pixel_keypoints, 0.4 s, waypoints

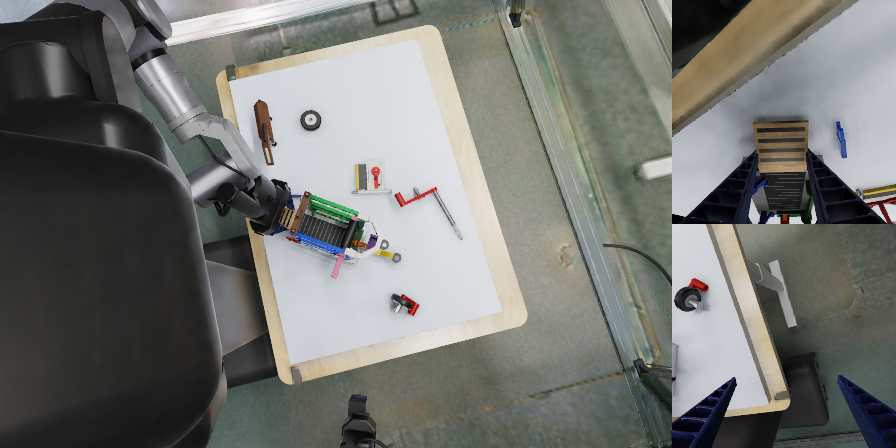R 47 375 792, 20 -4 98, -4 100 5, 103. L -114 -14 991, 24 24 94, 34 -93 15, 47. Camera 995, 0 -17 -99

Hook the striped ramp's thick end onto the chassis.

R514852500527748500523847500 L433470502455486498451499505
